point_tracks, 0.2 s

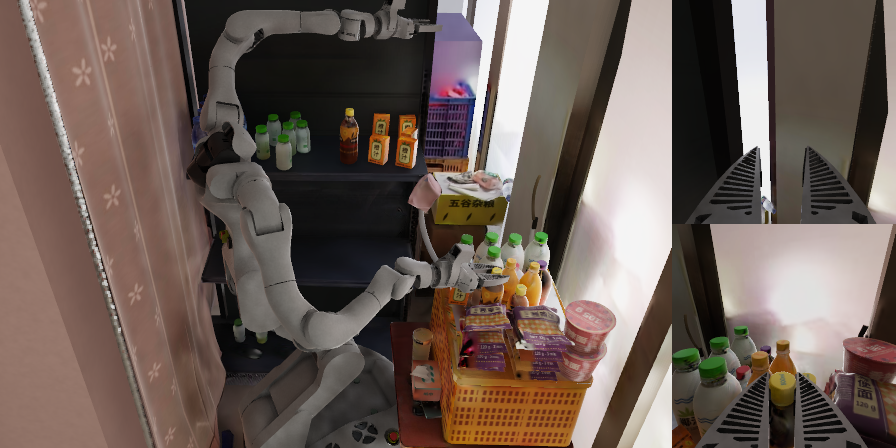R 489 149 1754, 91 4 42, 34 53 -78, 31. L 326 -673 2003, 84 -16 52, 53 48 -70, 58. Camera 1661, 0 -83 -56
0: (468.1, 274.3, 1.703)
1: (496.2, 269.2, 1.774)
2: (505.8, 279.6, 1.734)
10: (404.6, 25.0, 1.941)
11: (439.7, 28.2, 1.975)
12: (424.9, 22.7, 2.030)

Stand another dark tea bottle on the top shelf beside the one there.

0: (468.8, 252.6, 1.662)
1: (500.6, 250.9, 1.720)
2: (504.5, 254.8, 1.705)
10: (404.6, 25.0, 1.940)
11: (439.8, 28.2, 1.975)
12: (424.8, 22.6, 2.031)
